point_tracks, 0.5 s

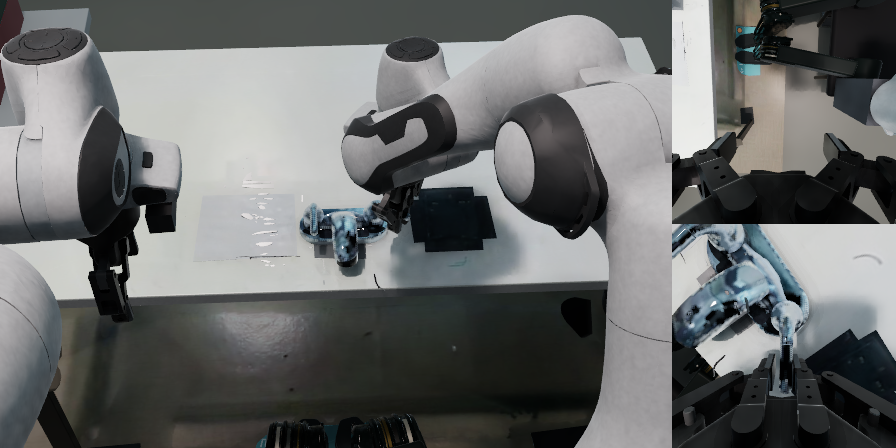R 98 -10 1344, 0 66 76, 56 -63 54, 17. L -235 65 956, 2 65 76, 9 75 -65, 85. Camera 1066, 0 -65 -76
0: (402.9, 163.5, 1.253)
1: (392.4, 225.1, 1.334)
2: (404.5, 210.5, 1.354)
10: (101.6, 210.8, 0.865)
11: (122.4, 321.1, 0.922)
12: (129.0, 246.0, 0.990)

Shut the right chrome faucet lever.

0: (384.4, 170.3, 1.237)
1: (370.5, 228.9, 1.322)
2: (391.2, 220.5, 1.334)
